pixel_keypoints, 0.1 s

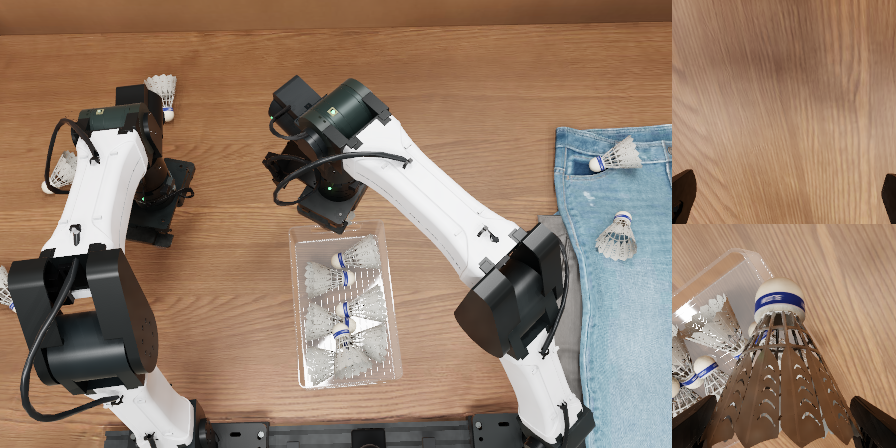R 0 -24 825, -3 35 94, 48 -82 32, 60. L -254 -9 880, -4 40 92, 18 -90 40, 87. Camera 939, -1 -34 -94

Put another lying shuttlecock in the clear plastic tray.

R497472514486552513518495507 L269396523287402518289499525
